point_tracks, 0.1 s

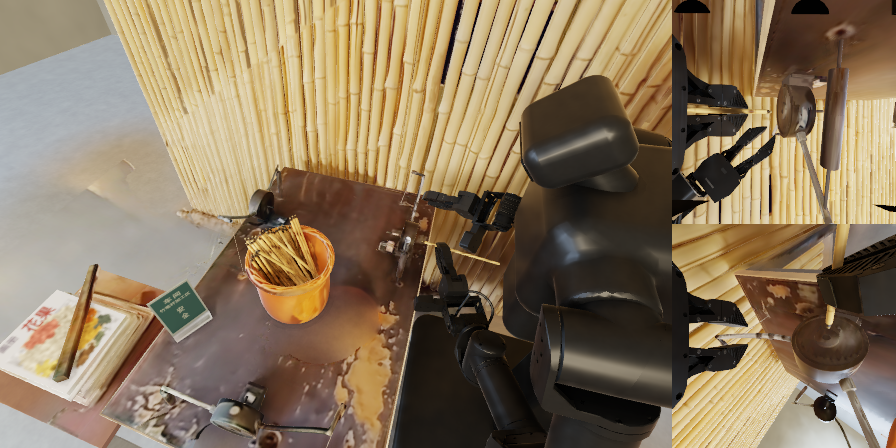R 298 -80 1056, -53 -20 82, -73 -39 -56, 29. L 319 72 1006, -1 -73 69, 1 -69 -73, 9. Camera 840, 0 -69 -72
0: (461.0, 204.5, 0.957)
1: (433.7, 202.2, 1.070)
2: (424.9, 195.5, 1.042)
10: (450.5, 280.8, 0.923)
11: (441.8, 244.5, 0.996)
12: (439.6, 250.5, 1.016)

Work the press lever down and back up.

0: (460.6, 203.7, 0.958)
1: (433.5, 201.3, 1.071)
2: (424.7, 194.6, 1.043)
10: (449.1, 280.8, 0.924)
11: (440.1, 245.5, 1.000)
12: (438.5, 249.7, 1.014)
